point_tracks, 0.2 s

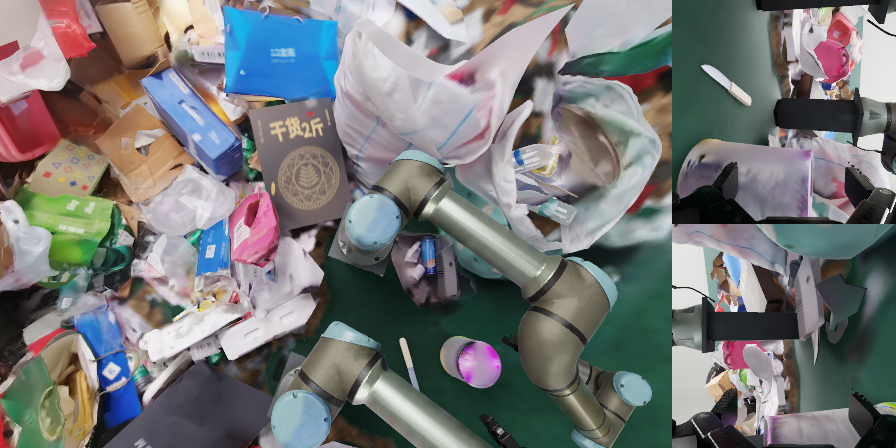R 510 342 1099, -87 -40 30, 17 32 93, 88. L 427 551 1051, -58 -72 38, -13 -37 -92, 87. Camera 1308, 0 -22 -98
0: (548.2, 358.6, 1.064)
1: (511.3, 337.9, 1.049)
2: (502.0, 338.9, 1.149)
10: (517.4, 457.2, 1.005)
11: (490.1, 418.9, 1.002)
12: (481.1, 414.8, 1.100)

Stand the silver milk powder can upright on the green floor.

0: (549.0, 358.8, 1.061)
1: (512.0, 338.0, 1.047)
2: (502.7, 339.1, 1.147)
10: (517.4, 457.2, 1.005)
11: (490.0, 418.8, 1.002)
12: (481.1, 414.8, 1.100)
